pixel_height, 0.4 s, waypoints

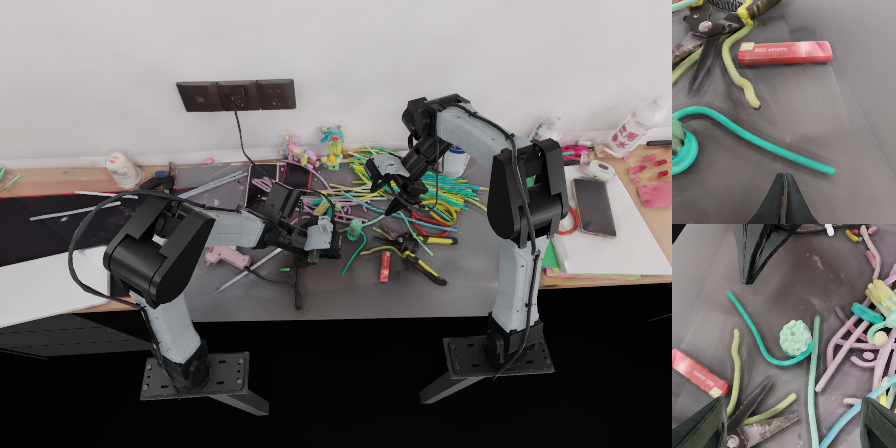R 95 734 480, -58 75 -30, -41 5 91, 68. L -12 820 384, 79 61 -5, -12 7 -99, 0. Camera 861, -1 87 49, 100 1 0

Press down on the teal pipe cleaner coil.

R383195139504500500501 L335243081510506490500
